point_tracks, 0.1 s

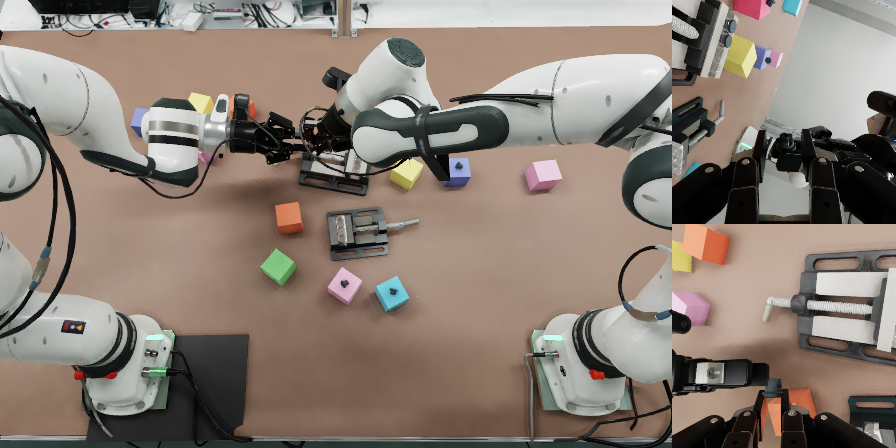R -47 -175 963, -47 30 83, 88 27 40, 16. L -74 -195 979, 99 5 16, 16 -66 -74, 32. Camera 1035, -1 -36 -93
0: (340.4, 123.2, 0.863)
1: (309.2, 146.6, 0.956)
2: (322.8, 151.7, 0.970)
10: (253.5, 137.9, 0.959)
11: (305.9, 133.5, 0.960)
12: (303.7, 150.8, 0.998)

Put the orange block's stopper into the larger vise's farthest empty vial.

0: (340.8, 123.1, 0.865)
1: (309.7, 146.5, 0.957)
2: (323.5, 151.6, 0.972)
10: (253.3, 137.5, 0.961)
11: (305.5, 132.8, 0.961)
12: (303.6, 149.9, 0.998)
